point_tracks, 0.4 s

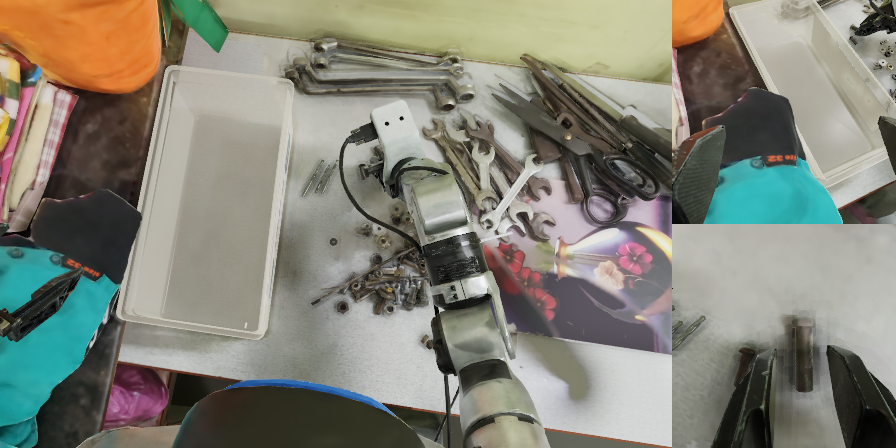R 69 -94 756, -22 -32 92, 93 -34 11, 26. L -269 27 468, 43 -50 75, 86 47 -18, 82. Camera 722, 0 -27 -96
0: (413.7, 179.2, 0.646)
1: (369.0, 164.1, 0.754)
2: (398.7, 153.7, 0.759)
10: (-109.5, 344.6, 0.378)
11: (78.6, 282.3, 0.459)
12: (-8.7, 227.2, 0.477)

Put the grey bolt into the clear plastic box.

0: (412.5, 179.4, 0.654)
1: (368.9, 164.1, 0.762)
2: (398.0, 153.8, 0.766)
